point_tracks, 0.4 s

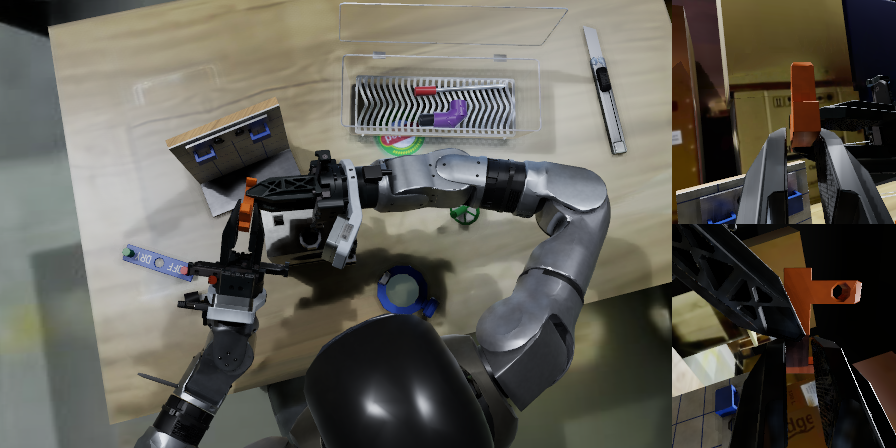R -87 -29 717, -98 9 -19, 13 -44 -89, 13. L -96 -13 711, 16 -92 -36, 99 14 9, 13. Camera 931, 0 -17 -99
0: (362.8, 188.3, 0.739)
1: (256.0, 204.0, 0.731)
2: (256.7, 189.9, 0.702)
10: (236.2, 308.4, 0.755)
11: (262.9, 214.2, 0.712)
12: (232.7, 210.0, 0.710)

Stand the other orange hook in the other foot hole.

0: (362.8, 188.1, 0.739)
1: (255.8, 206.3, 0.737)
2: (256.8, 186.7, 0.697)
10: (237.0, 308.4, 0.755)
11: (257.6, 213.4, 0.712)
12: (239.3, 210.8, 0.710)
